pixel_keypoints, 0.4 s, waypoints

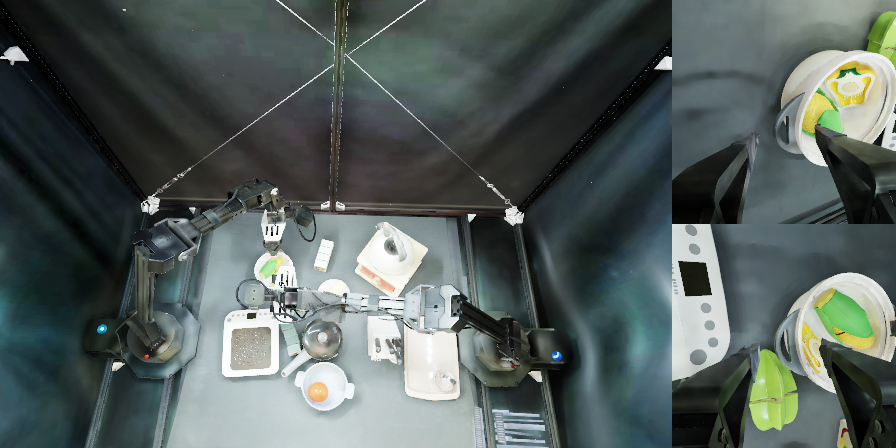R -174 192 1186, -49 5 87, 6 -99 9, 46. L -185 68 1249, 0 73 68, 6 68 -73, 43. Camera 1225, 2 -43 -90

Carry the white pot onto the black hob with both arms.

R454606515437614515439584514 L434495509438552505439527510
